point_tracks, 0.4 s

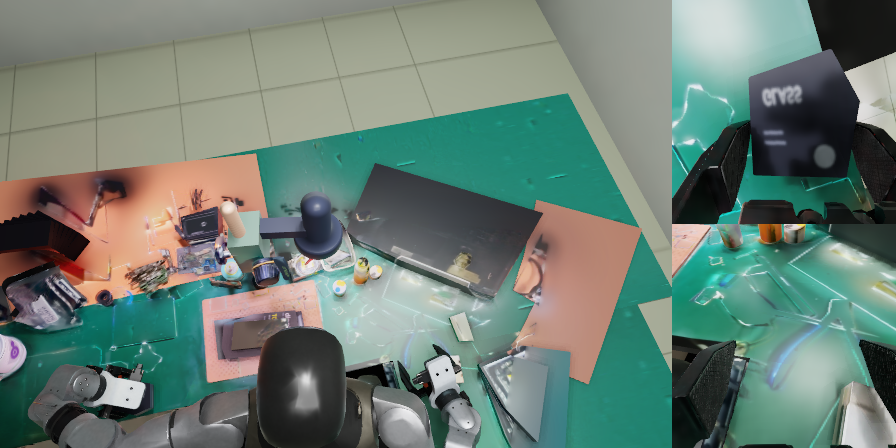R 175 285 983, -36 -52 77, 92 -34 20, 81. L -427 362 956, 23 46 86, -16 89 -44, 63. Camera 1066, 1 -40 -91
0: (448.5, 403.1, 0.890)
1: (396.4, 366.5, 0.972)
2: (438.1, 347.5, 0.993)
10: (92.4, 388.2, 0.854)
11: (124.5, 418.6, 0.938)
12: (138.5, 376.6, 0.975)

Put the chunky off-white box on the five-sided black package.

0: (467.8, 420.3, 0.871)
1: (428.0, 371.2, 0.972)
2: (475.5, 369.3, 0.975)
10: (91.9, 385.6, 0.853)
11: (127.1, 408.1, 0.944)
12: (136.6, 379.1, 0.968)
